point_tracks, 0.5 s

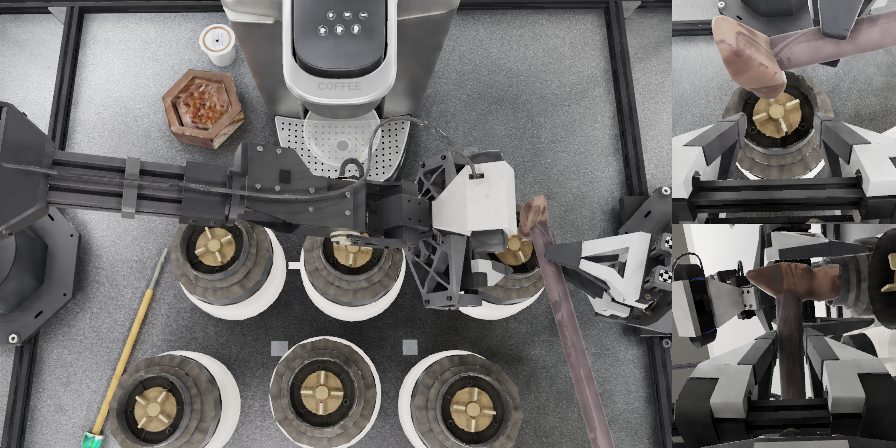R 211 31 584, -94 -29 18, 8 34 94, 19. L 180 19 653, 81 15 57, -1 97 -25, 54. Camera 805, -2 -27 -96
0: (684.6, 294.8, 0.563)
1: (560.2, 250.6, 0.565)
2: (549.4, 262.3, 0.602)
10: (421.6, 224.7, 0.585)
11: (504.9, 275.5, 0.644)
12: (500.5, 208.9, 0.662)

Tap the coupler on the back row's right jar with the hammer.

0: (684.1, 295.4, 0.563)
1: (557.2, 254.1, 0.575)
2: (551.7, 259.9, 0.594)
10: (422.9, 220.2, 0.577)
11: (509.5, 271.1, 0.634)
12: (504.3, 203.1, 0.652)
